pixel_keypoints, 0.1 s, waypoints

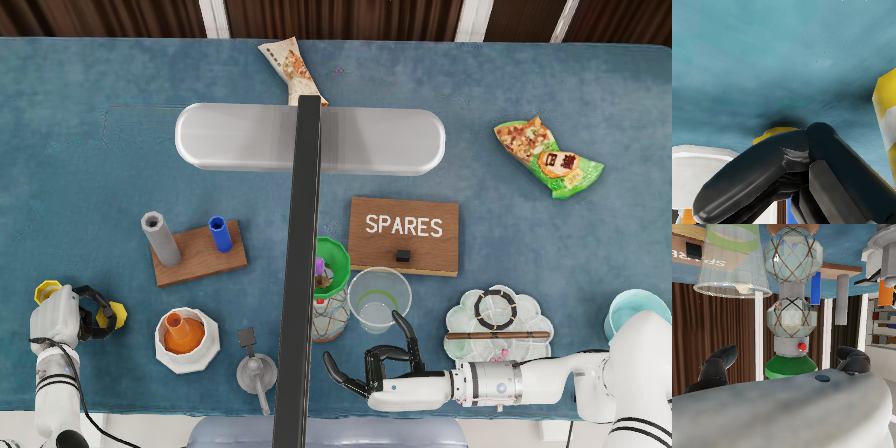R 38 151 1061, -49 -65 58, -86 47 -20, 100, tips -2 74 140, -10 163 144, -18 70 92, -34 75 80, -51 77 69. L -359 143 1239, 61 -2 79, -50 -78 36, 15, tips -3 100 113, 16 117 144, 20 69 88, 37 74 78, 53 77 69. Camera 1209, 0 -42 -91

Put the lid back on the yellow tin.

R575768500566632500489699499t500502499i500498501 L184626467252605469258620473
